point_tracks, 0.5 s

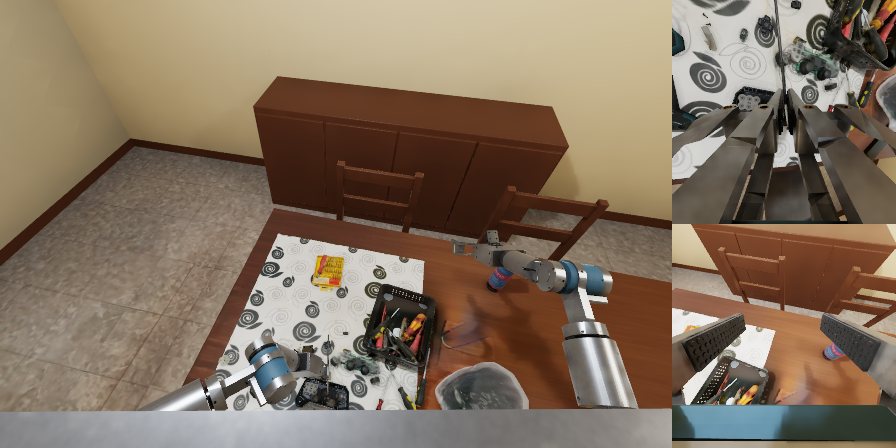R 389 53 939, -1 -12 99, 100 -1 0, 93. L -28 423 893, 33 51 79, 94 -18 -27, 4. Base. Camera 1040, 0 -66 -75
0: (488.2, 250.4, 0.820)
1: (449.5, 242.4, 0.939)
2: (487.9, 241.9, 0.939)
10: (309.2, 368.9, 0.798)
11: (330.2, 375.4, 0.890)
12: (322.1, 375.8, 0.897)
base: (0.000, 0.000, 0.000)

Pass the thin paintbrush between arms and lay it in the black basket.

0: (488.2, 250.4, 0.820)
1: (449.4, 242.3, 0.939)
2: (487.9, 241.9, 0.939)
10: (296.1, 366.4, 0.777)
11: (331.2, 367.5, 0.855)
12: (325.5, 367.8, 0.866)
